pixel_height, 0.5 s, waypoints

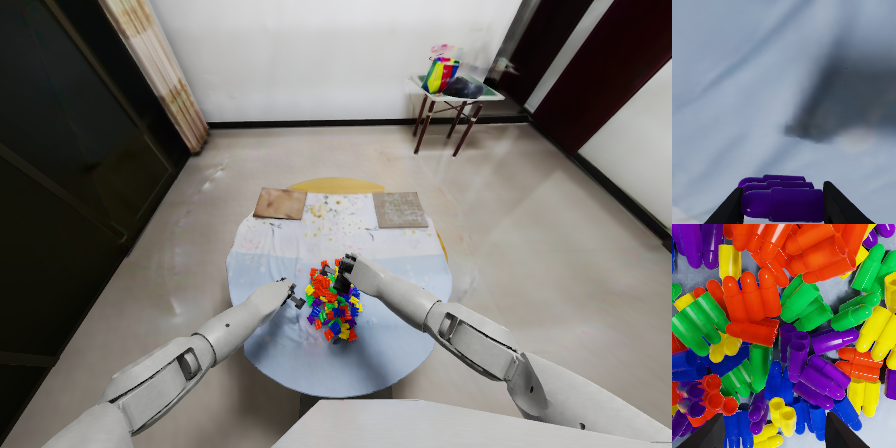R 24 930 347, -15 99 -2, 35 7 93, 48. L -243 984 337, -23 94 26, -53 10 -84, 37. Base. Camera 1059, 0 80 60, 100 0 0

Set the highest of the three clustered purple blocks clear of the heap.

R336292107500499500499 L274290062499504518495 B500500500
